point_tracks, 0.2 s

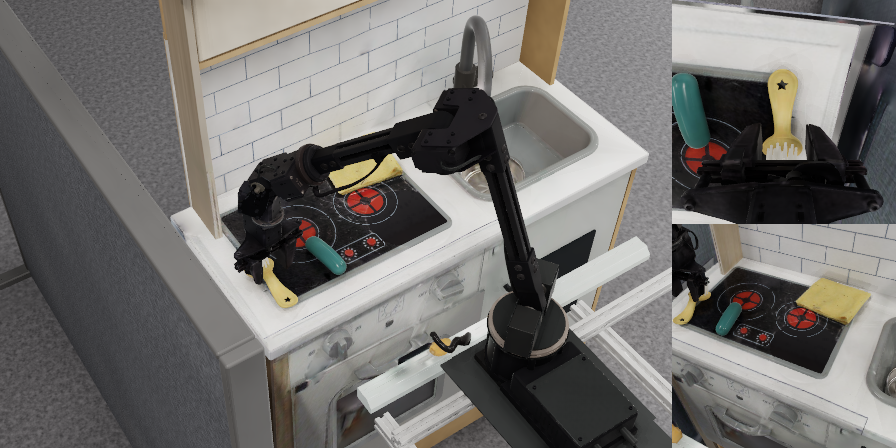R -86 53 1313, -2 66 75, -78 46 -43, 35. Camera 1108, 0 -68 -73
0: (266.9, 202.5, 1.223)
1: (286.6, 255.3, 1.325)
2: (252.0, 275.8, 1.301)

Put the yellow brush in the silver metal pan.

0: (269.9, 216.3, 1.239)
1: (290.7, 268.1, 1.340)
2: (256.8, 288.6, 1.317)
